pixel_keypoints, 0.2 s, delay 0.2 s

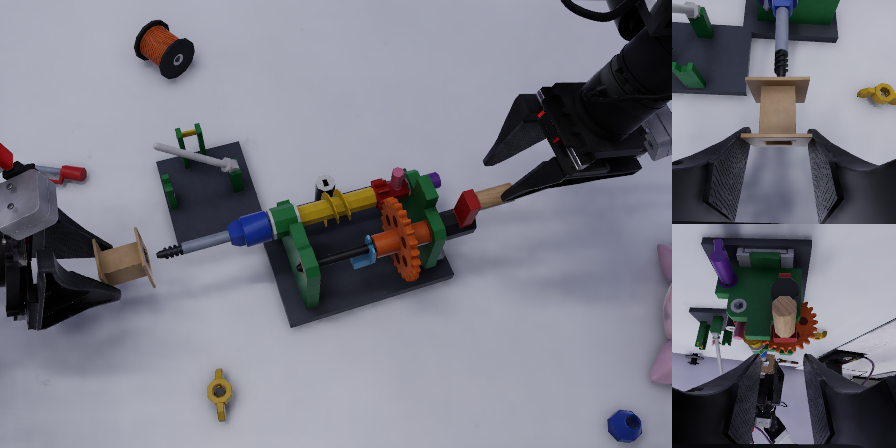R 166 -48 647, -38 49 79, 32 87 -38, 34. L -227 44 667, 88 -6 48, 33 79 -51, 46. Camera 706, 5 -47 -88

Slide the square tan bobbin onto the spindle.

R758305500660388501686464499 L146579502281574520278549485
